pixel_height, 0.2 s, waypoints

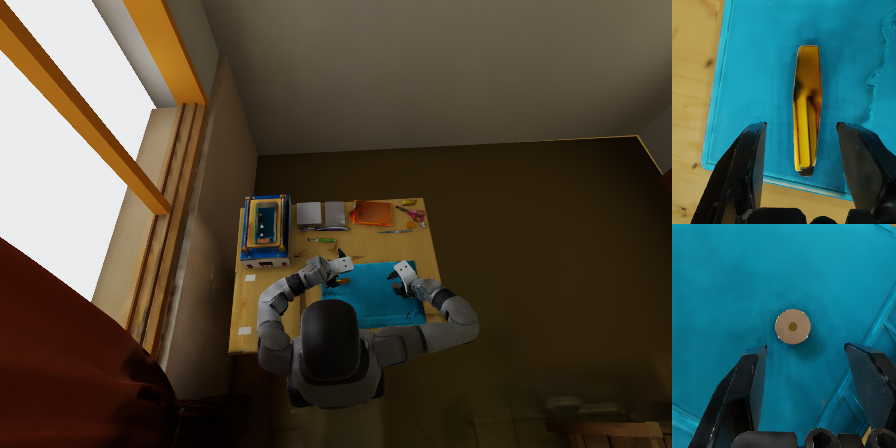R 224 1131 397, -23 90 36, 84 -1 54, 45. L -1 1133 424, 33 94 9, 25 0 -97, 39. Camera 1169, 0 87 49, 100 0 0

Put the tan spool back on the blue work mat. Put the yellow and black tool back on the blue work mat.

R404282090504499504501 L322279094498501497501
